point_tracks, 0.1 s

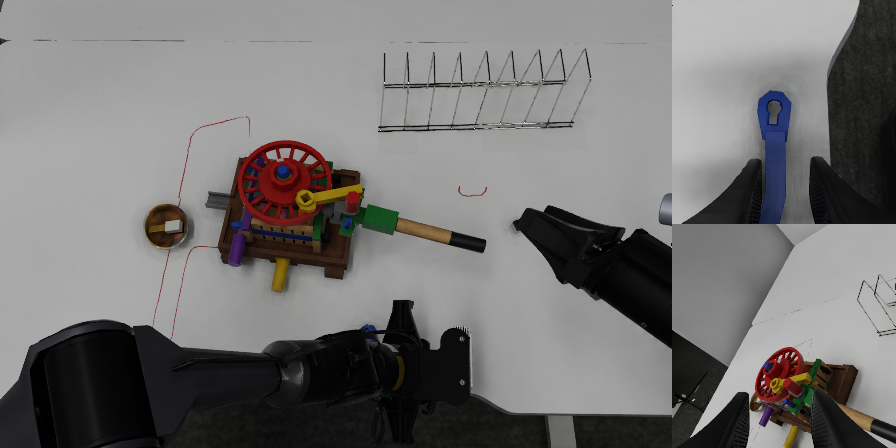R 200 -2 614, -64 -55 54, 66 -2 76, 33. L 113 186 816, 46 21 86, -4 98 -21, 25. Camera 853, -1 -42 -91
0: (659.3, 298.7, 0.550)
1: (533.5, 222.0, 0.594)
2: (556.3, 221.0, 0.634)
10: (387.7, 369.4, 0.712)
11: (424.8, 388.7, 0.811)
12: (425.3, 352.4, 0.820)

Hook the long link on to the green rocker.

0: (659.4, 298.5, 0.550)
1: (533.3, 222.2, 0.594)
2: (556.3, 221.1, 0.635)
10: (393.2, 365.3, 0.719)
11: (431.0, 384.2, 0.817)
12: (430.6, 347.9, 0.827)
